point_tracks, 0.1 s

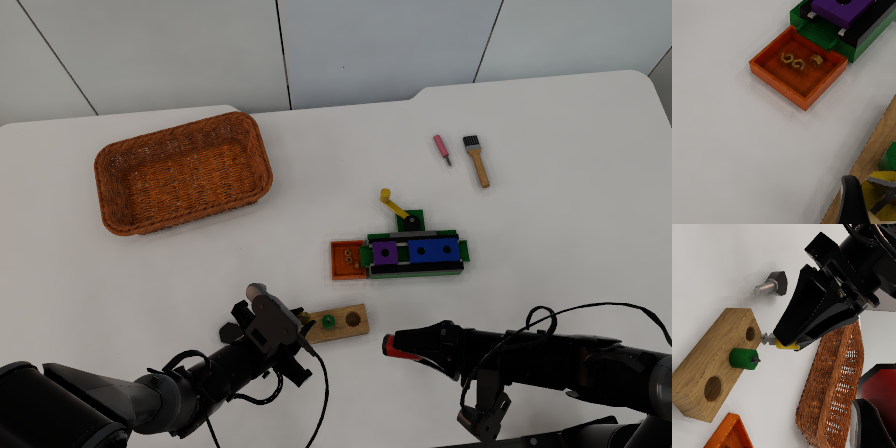R 90 152 633, -87 -2 49, -42 -50 -76, 26. L -52 147 764, 56 -26 79, 70 66 -28, 20. Camera 846, 0 -38 -92
0: (508.1, 360.6, 0.574)
1: (413.8, 351.6, 0.650)
2: (402.6, 340.2, 0.615)
10: (246.2, 358.6, 0.669)
11: (310.8, 330.7, 0.758)
12: (292.9, 312.0, 0.769)

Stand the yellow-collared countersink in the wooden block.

0: (508.0, 360.5, 0.574)
1: (410.6, 348.5, 0.640)
2: (405.7, 343.5, 0.625)
10: (246.2, 359.3, 0.669)
11: (306.5, 327.4, 0.761)
12: (297.6, 317.9, 0.767)
